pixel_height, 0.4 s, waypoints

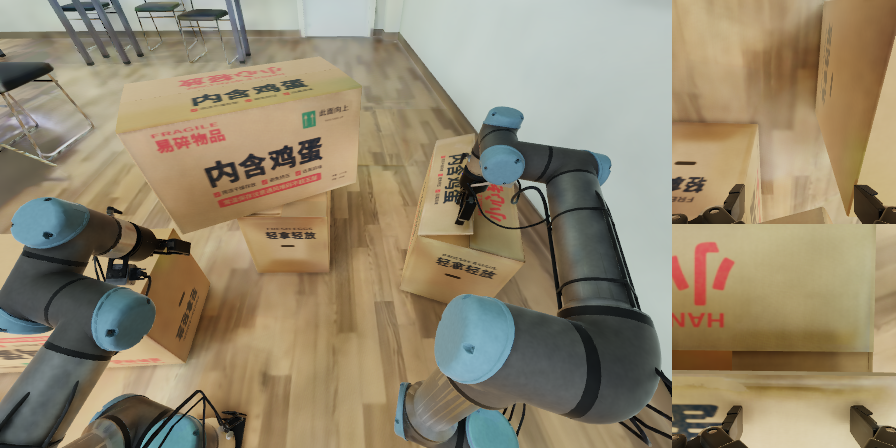R 381 586 585, 0 100 0, -33 0 -95, 88. L -426 550 413, -2 88 48, -100 0 -4, 87. Camera 973, 0 73 68, 100 0 0

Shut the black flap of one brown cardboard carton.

R458223352500500500500
